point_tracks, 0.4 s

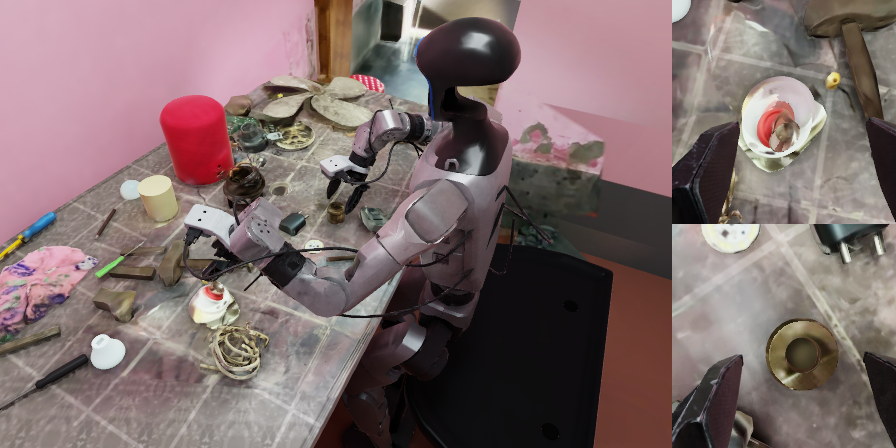R 6 -50 1091, -42 82 39, -56 -57 60, 63. L -222 70 846, -60 44 67, 24 -70 68, 63. Camera 769, 0 -72 -69
0: (360.7, 158.1, 1.044)
1: (348.6, 212.7, 1.066)
2: (328.7, 193.5, 1.116)
10: (245.4, 234.1, 0.766)
11: (223.6, 245.7, 0.875)
12: (204.7, 280.1, 0.818)

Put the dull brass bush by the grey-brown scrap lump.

0: (359.0, 167.0, 1.058)
1: (347.2, 220.8, 1.080)
2: (327.5, 201.1, 1.131)
10: (245.3, 234.2, 0.766)
11: (223.7, 245.5, 0.875)
12: (204.5, 280.4, 0.818)
